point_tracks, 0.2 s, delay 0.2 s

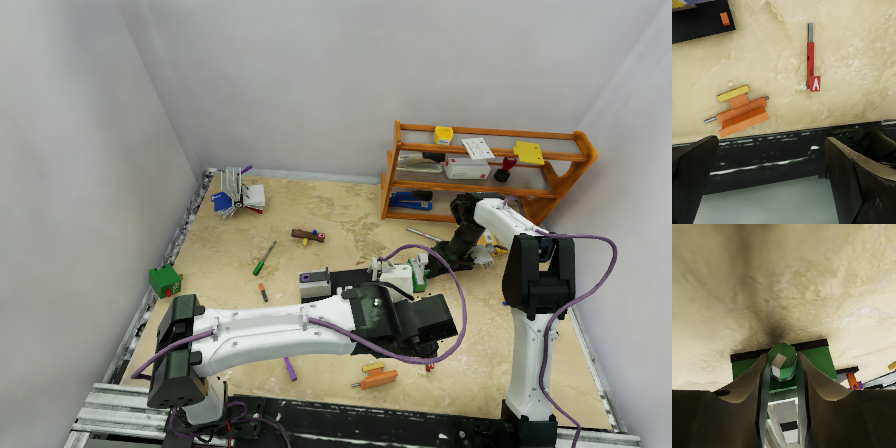R 265 134 907, -23 75 63, 13 66 -74, 21. L 119 228 630, 25 19 95, 97 -5 -24, 88. Camera 819, 2 -62 -79
0: (450.3, 241.4, 0.832)
1: (428.5, 266.5, 0.922)
2: (433.6, 277.7, 0.892)
10: (392.2, 353.0, 0.516)
11: (426.1, 342.2, 0.617)
12: (369.8, 340.4, 0.643)

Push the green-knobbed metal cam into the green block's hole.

0: (450.3, 241.4, 0.832)
1: (429.4, 268.6, 0.916)
2: (432.5, 275.4, 0.898)
10: (399.2, 386.8, 0.539)
11: (412.7, 361.9, 0.660)
12: (360.3, 370.8, 0.655)
